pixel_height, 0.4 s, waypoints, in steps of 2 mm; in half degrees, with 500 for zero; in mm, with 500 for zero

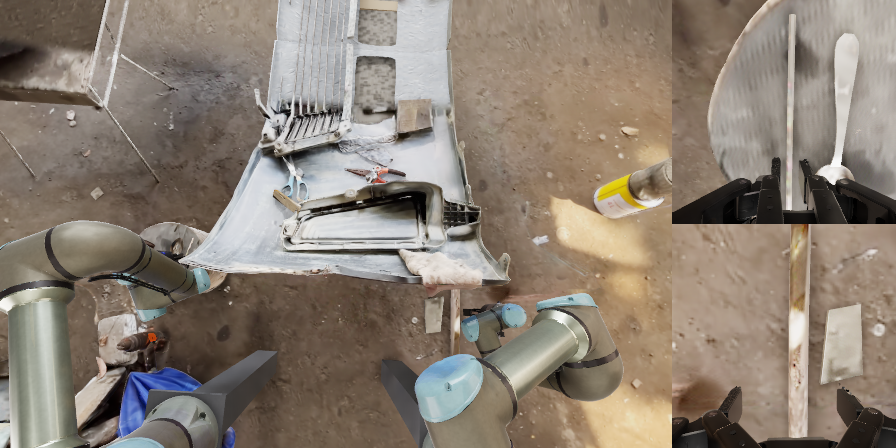R 576 1505 -48, 0 100 -1, -100 0 7, 87. L -571 1337 159, 10 96 25, -93 0 36, 20. Camera 1715, 0 98 21, 100 0 0

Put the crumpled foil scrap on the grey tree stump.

R477313105500500500501 L172251224500501499499
